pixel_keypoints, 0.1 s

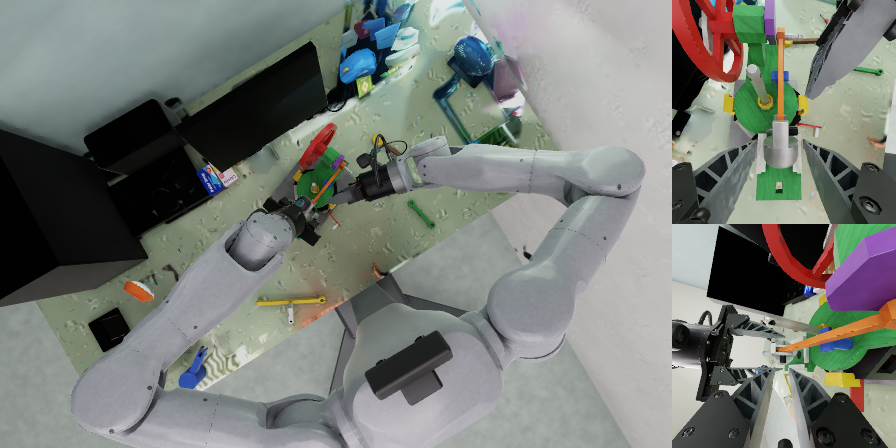R -11 -54 974, -89 31 34, 25 -30 92, 14. L -74 -25 991, 27 -27 92, 79 62 -4, 48. Camera 1154, 0 -4 -100

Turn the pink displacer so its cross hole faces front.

R545430493495456499498451492 L450505500481498500457470500
